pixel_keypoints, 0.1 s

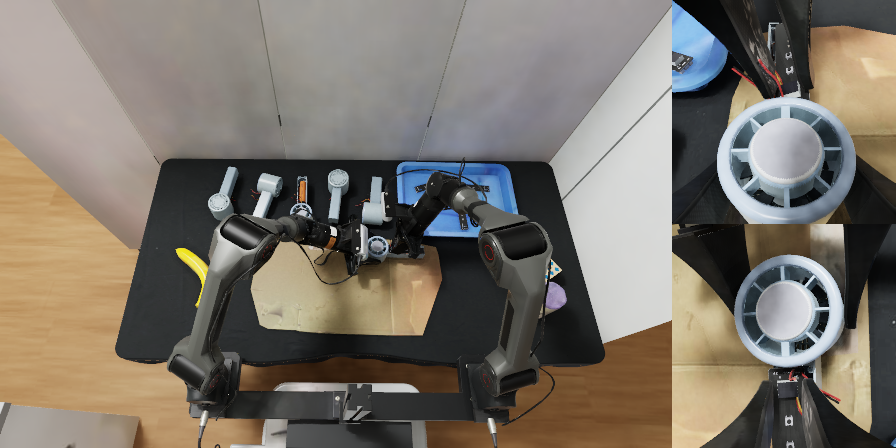R 156 59 1047, -37 64 68, 2 -72 69, 13. L 104 70 1071, 85 26 47, -2 89 -45, 59. Camera 1013, 0 -46 -89

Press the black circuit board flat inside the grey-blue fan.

R583489501560539505559530498 L501523501538551510539531493
